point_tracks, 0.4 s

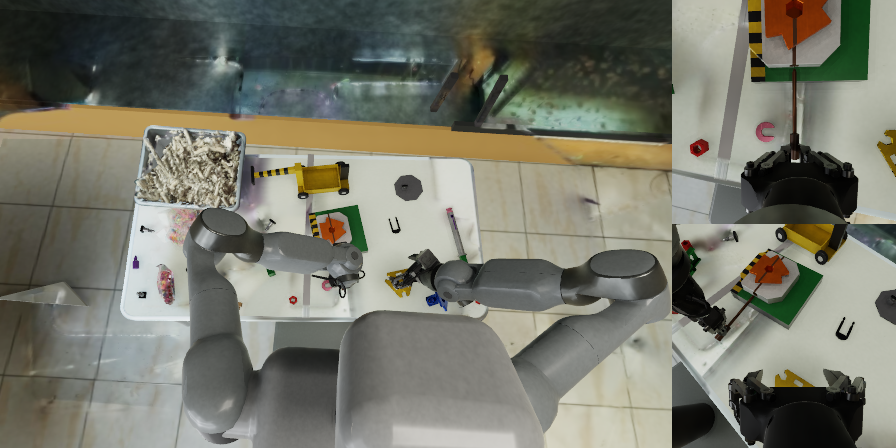R 197 136 1286, -31 1 95, 70 -67 23, 89. L 22 196 1351, -2 32 95, 98 -18 8, 13. Camera 1388, 1 -31 -95
0: (418.8, 271.8, 1.172)
1: (387.6, 280.3, 1.273)
2: (411.2, 255.8, 1.299)
10: (344.2, 276.8, 1.237)
11: (347.8, 283.0, 1.353)
12: (337.8, 284.9, 1.350)

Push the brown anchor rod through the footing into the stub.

0: (418.8, 271.9, 1.172)
1: (387.7, 280.4, 1.273)
2: (411.2, 255.9, 1.299)
10: (343.7, 273.5, 1.239)
11: (345.3, 280.4, 1.354)
12: (339.3, 281.6, 1.352)
